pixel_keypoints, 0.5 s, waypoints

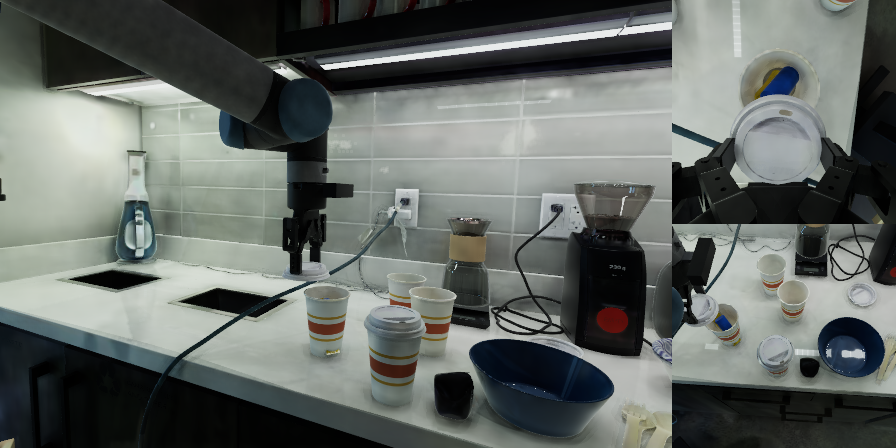R -58 78 656, -2 99 10, -37 8 -93, 73. Camera 308, 3 -99 -10

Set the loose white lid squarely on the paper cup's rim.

R493486476500574471483589481
